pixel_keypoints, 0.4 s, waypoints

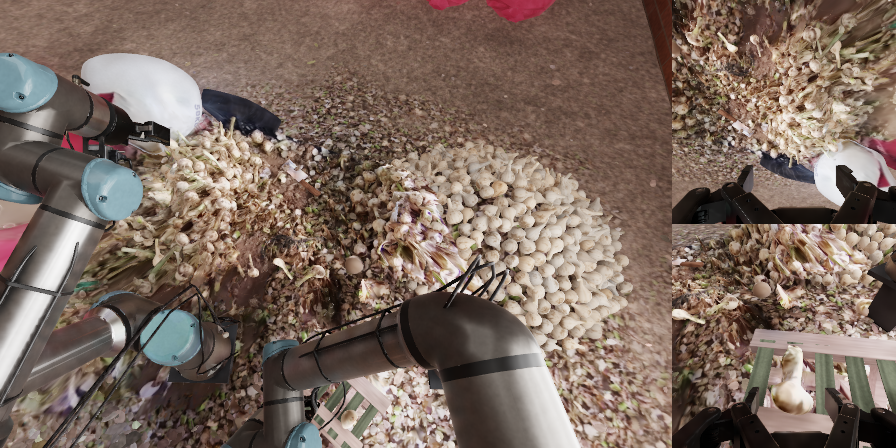R -85 411 862, 34 -6 94, 83 48 -27, 73. L -421 -185 742, 0 0 100, -100 -1 0, 87. Camera 1130, 0 -50 -87

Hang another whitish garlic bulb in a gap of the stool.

R445775503463728494474742511
